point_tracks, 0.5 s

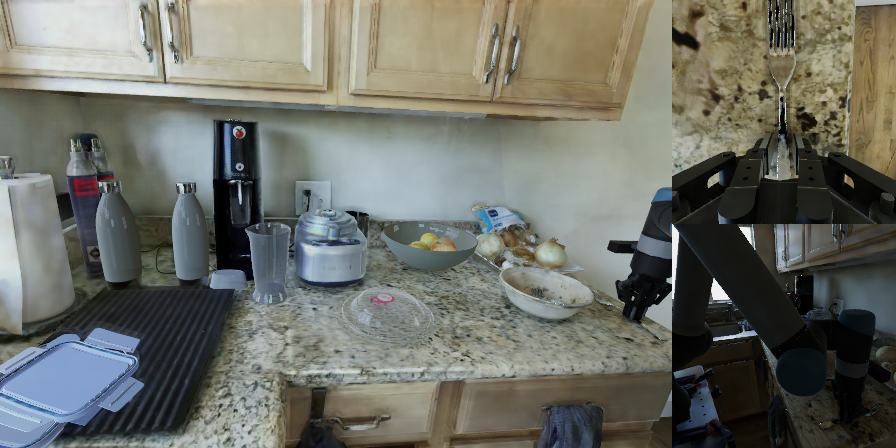R 730 214 805, -5 95 31, 100 2 9, 19. Camera 431, 5 -96 -29
0: (651.7, 266.8, 0.768)
1: (627.2, 311.4, 0.804)
2: (641.9, 311.4, 0.807)

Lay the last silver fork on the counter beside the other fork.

0: (642.4, 225.2, 0.756)
1: (620.1, 273.8, 0.782)
2: (638.3, 275.3, 0.780)
